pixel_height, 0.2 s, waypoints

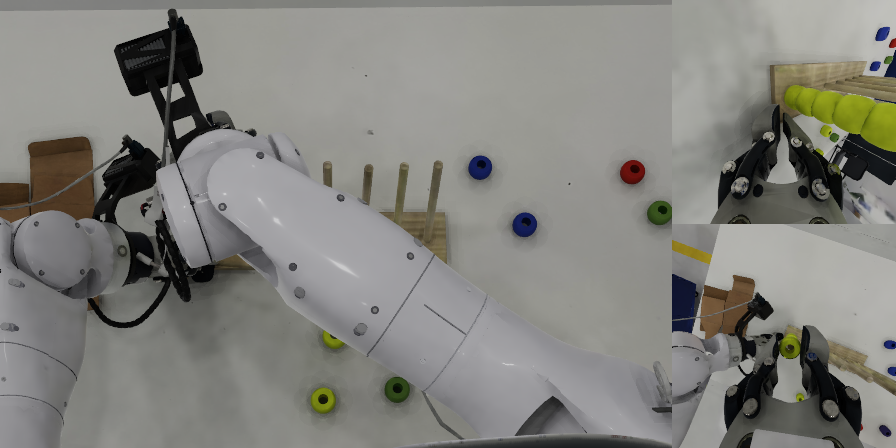R -129 816 382, -23 81 54, 93 1 38, 28. L -146 1034 344, 62 74 26, 77 -64 -1, 0. Camera 1052, 0 94 35, 100 0 0

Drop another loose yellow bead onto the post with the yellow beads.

R206148232501500499489 L211256018
